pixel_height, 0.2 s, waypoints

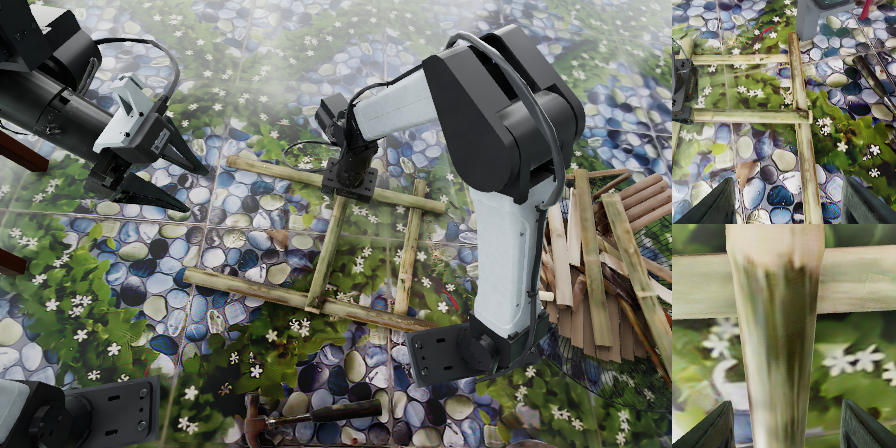R 89 639 329, 1 100 -2, 97 -1 -23, 52. L -143 377 200, 77 60 -21, -25 -2 -97, 53. Camera 689, 10 92 38, 99 -11 0

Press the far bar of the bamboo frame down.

R344202030501502500499 L188186312500501502501
